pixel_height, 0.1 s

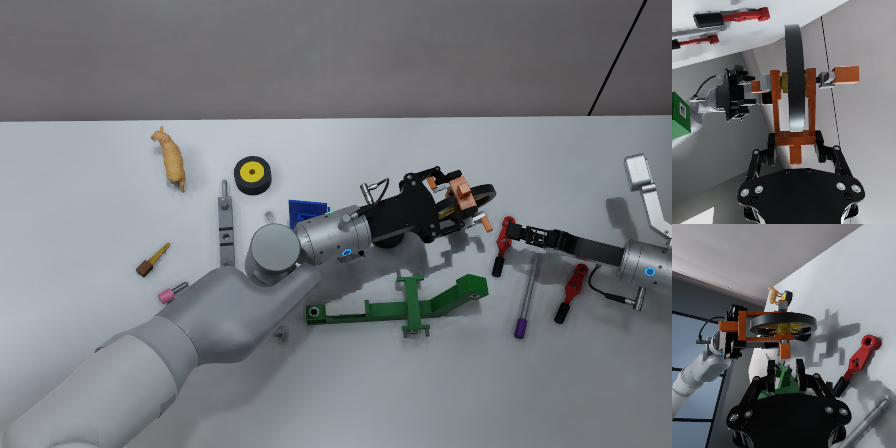R 246 954 455, -92 15 35, 27 91 32, 24. L 156 896 480, 91 14 39, -36 -19 91, 44. Camera 1052, 0 90 44, 100 0 0

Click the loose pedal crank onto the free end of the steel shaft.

R523244102506493492507 L441188173500499500456
